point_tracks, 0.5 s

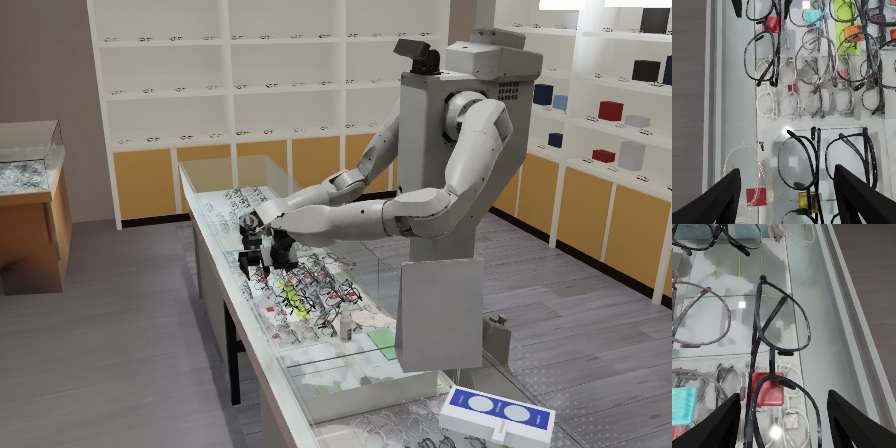R -265 177 2031, 23 81 -54, -96 9 -27, 54. L -180 146 1841, -16 61 77, 95 -11 29, 57. Camera 877, 0 -94 -34
0: (251.8, 247.1, 2.096)
1: (268.2, 275.4, 2.041)
2: (246.4, 277.9, 2.020)
10: (280.6, 248.8, 1.748)
11: (289.2, 270.0, 1.852)
12: (264.6, 273.3, 1.830)

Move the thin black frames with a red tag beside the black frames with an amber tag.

0: (252.3, 235.6, 2.079)
1: (268.9, 263.8, 2.025)
2: (247.1, 266.2, 2.004)
10: (291.6, 254.5, 1.716)
11: (305.2, 278.9, 1.809)
12: (279.4, 280.5, 1.801)
